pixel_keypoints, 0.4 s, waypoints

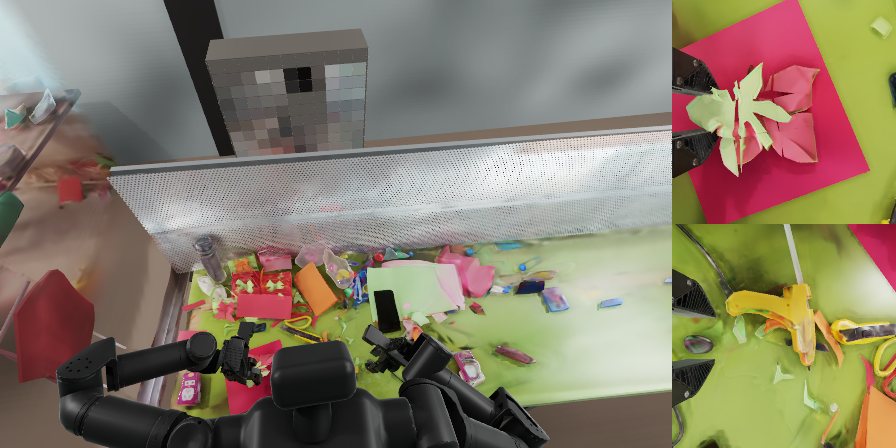R 122 452 1178, -38 41 83, 46 -69 56, 39. L -278 513 1148, 2 63 78, 100 3 -5, 33. Camera 1264, -3 -63 -77

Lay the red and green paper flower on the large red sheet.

R554694500532710502538690498 L409731505423747504410746504
